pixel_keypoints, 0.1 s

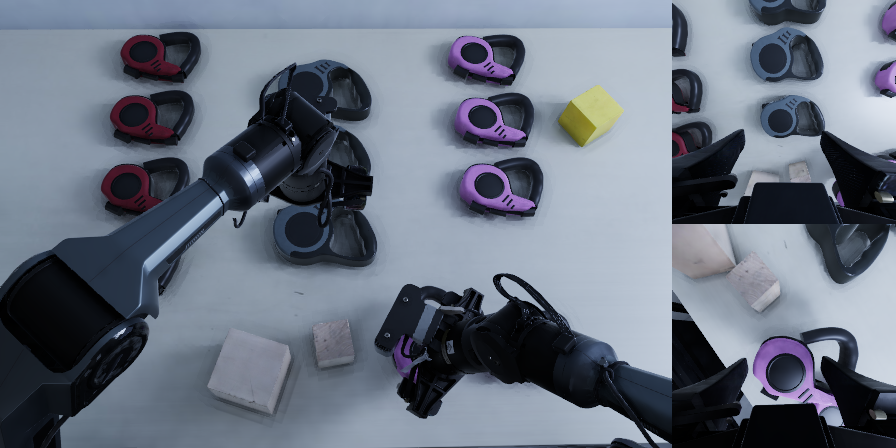R 112 167 787, -25 26 93, 49 -79 35, 99. L -38 -37 789, 0 24 97, 100 8 -2, 99. Camera 851, 2 -40 -92

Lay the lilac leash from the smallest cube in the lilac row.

R626684505567755505604639503 L466412500518463500423452500
